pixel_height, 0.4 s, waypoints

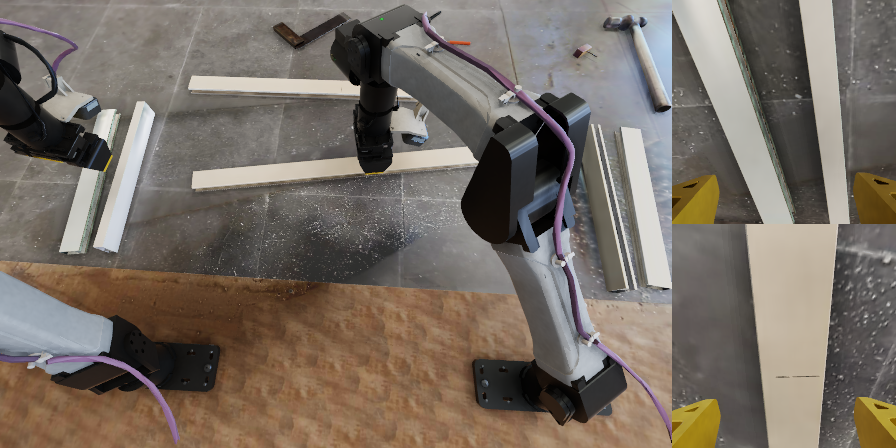R 56 510 357, 0 100 -1, 9 -1 -100, 65. L -483 456 311, -15 99 6, 97 16 -17, 65. Camera 566, -2 93 37, 100 3 0

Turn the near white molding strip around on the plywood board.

R370152055500500500501 L055179100494478484501
